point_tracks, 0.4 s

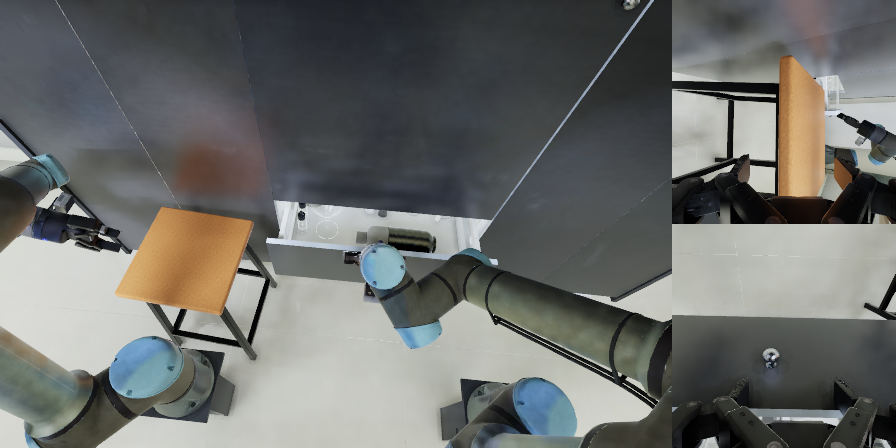R 93 89 905, 3 5 100, -100 -9 3, 88. L -560 47 904, 89 28 35, 44 -43 -79, 88. Camera 1160, 3 -54 -84
0: (375.6, 260.8, 0.785)
1: (392.5, 260.1, 0.903)
2: (351.0, 256.4, 0.907)
10: (65.8, 229.3, 0.862)
11: (118.8, 233.6, 0.862)
12: (120.7, 249.7, 0.946)

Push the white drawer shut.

0: (375.7, 250.0, 0.800)
1: (392.3, 250.7, 0.918)
2: (351.5, 247.1, 0.922)
10: (65.8, 229.4, 0.862)
11: (118.8, 233.6, 0.862)
12: (120.7, 249.7, 0.946)
